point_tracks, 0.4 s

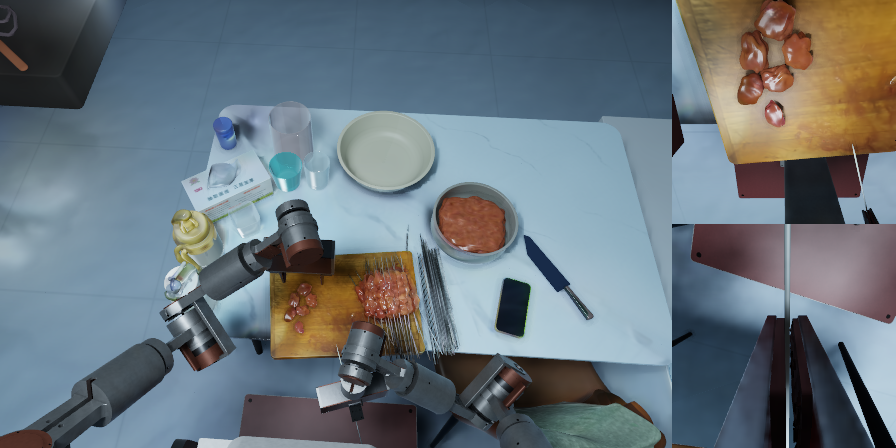R 36 422 1150, 0 48 88, -97 22 -12, 2. L -78 128 1142, 0 50 87, 100 5 -3, 84. Camera 1258, 0 -47 -88
0: (352.4, 391.6, 1.045)
1: (355.3, 399.1, 1.152)
2: (346.5, 401.5, 1.149)
10: (299.6, 255.4, 1.038)
11: (325.0, 278.9, 1.140)
12: (281.4, 276.6, 1.144)

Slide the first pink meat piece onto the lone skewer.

0: (352.0, 390.0, 1.047)
1: (354.6, 397.6, 1.153)
2: (346.6, 399.8, 1.151)
10: (299.5, 260.1, 1.054)
11: (323.8, 285.8, 1.153)
12: (280.7, 283.2, 1.156)
